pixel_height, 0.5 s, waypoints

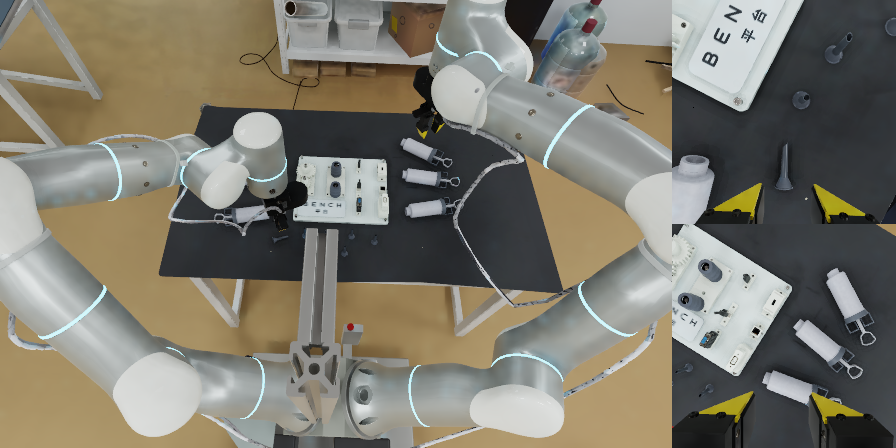R 259 726 693, -2 100 1, 87 1 49, 33. L -137 937 532, 0 100 0, 39 0 -92, 30. Camera 1034, 2 87 49, 100 -3 0

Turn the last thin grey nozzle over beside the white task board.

R430131307500501500501 L273225096500499499501
